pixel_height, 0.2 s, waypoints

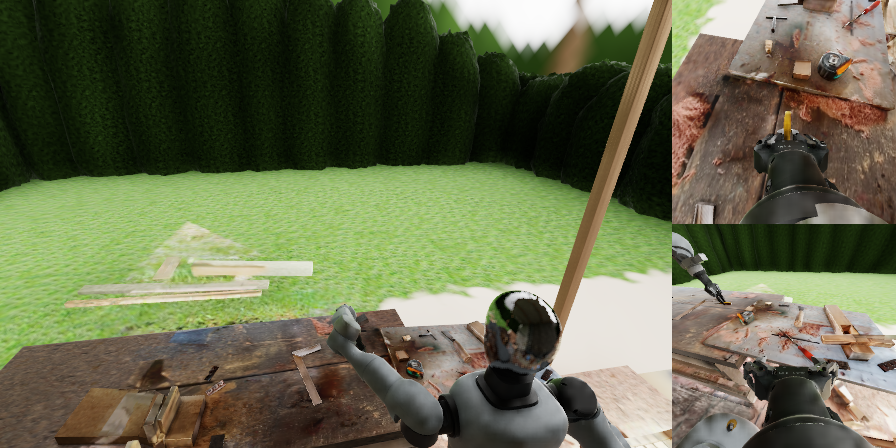R 725 1172 953, -36 59 72, 91 3 42, 102. L 145 1240 1214, 34 93 13, 35 0 -94, 17. Camera 1299, 0 39 92, 100 0 0

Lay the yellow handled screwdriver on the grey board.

L375355089500500500483
